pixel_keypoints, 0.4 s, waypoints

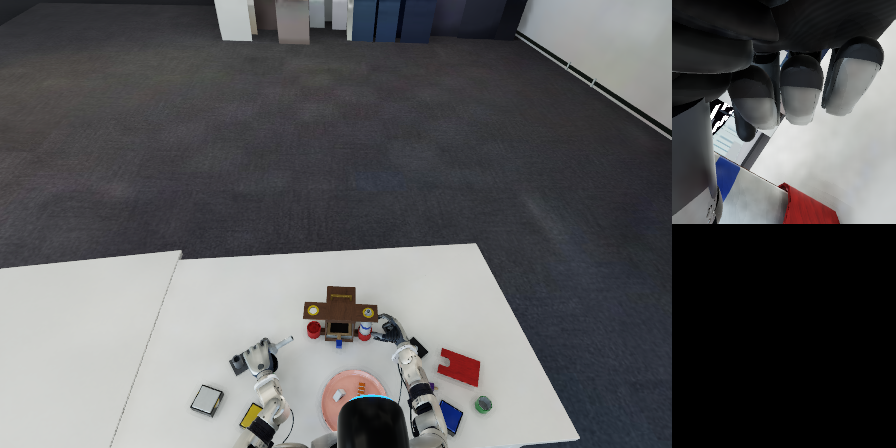R 127 326 1136, -88 8 47, -29 71 -65, 43, tips -15 -69 126, -15 -125 125, -1 -82 78, 13 -84 73, 29 -89 66. L -198 379 1064, 25 6 97, -52 -83 18, 33, tips 20 69 134, 18 114 133, 20 80 82, 32 83 74, 44 86 63. Camera 1125, 3 -68 -73

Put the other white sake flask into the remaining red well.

R576657500542638503537668497t500500500i500500500 L418707548446680525450687526t500500500i500500500
